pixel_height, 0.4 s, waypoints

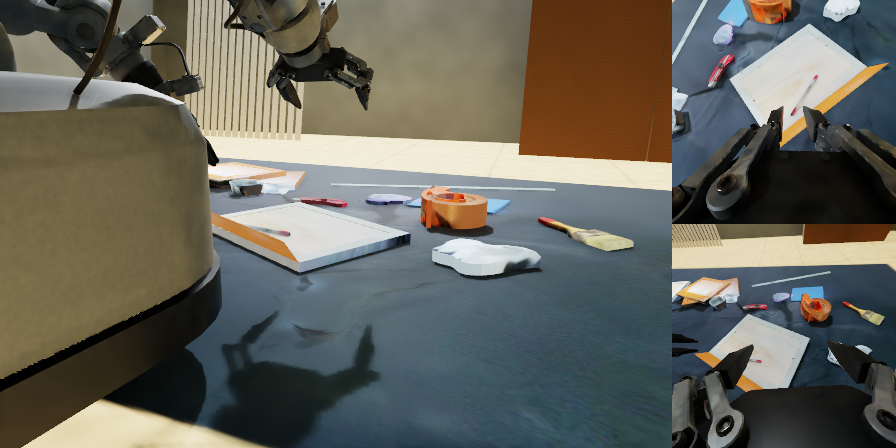R -4 29 763, 28 59 76, 94 0 -34, 101. L -221 123 905, 62 78 9, 5 8 -100, 28. Camera 265, 0 26 97, 100 0 0

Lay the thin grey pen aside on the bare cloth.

L244181105498534511499
